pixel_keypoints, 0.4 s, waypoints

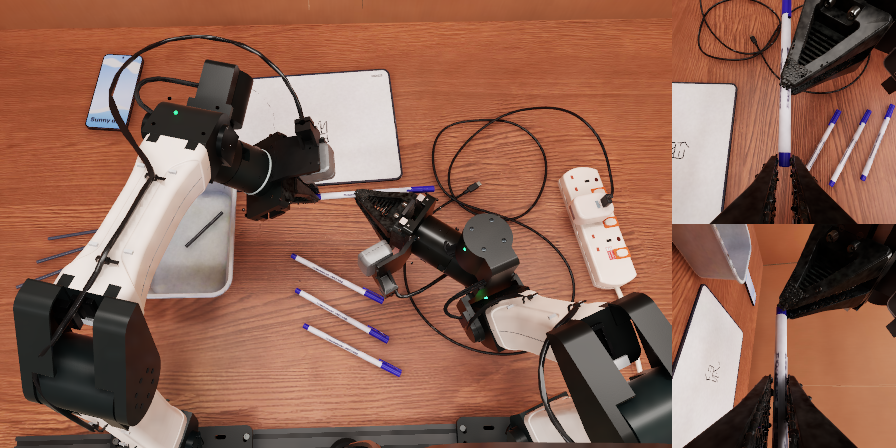R 40 -34 796, -81 -52 26, -1 -43 -90, 8. L -33 -40 790, 67 24 70, 6 92 -38, 7. Camera 905, 0 -35 -93

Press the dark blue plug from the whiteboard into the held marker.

R604530499530465496530454503 L403415494470463503470443499
